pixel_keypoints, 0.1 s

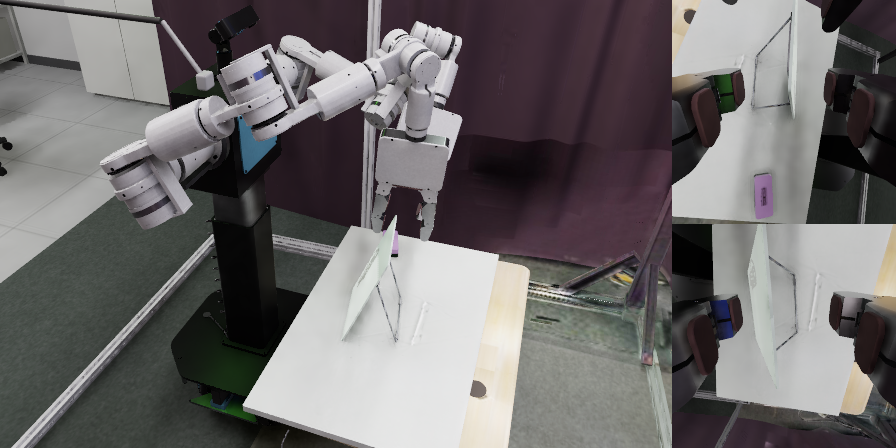R 164 15 1451, -3 73 68, 97 19 -17, 101. L 174 -37 1536, -30 95 3, -95 -29 -4, 100. Camera 1131, 0 -83 -56

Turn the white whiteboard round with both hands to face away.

R569457502548506500580516505 L578418501549475501579488500
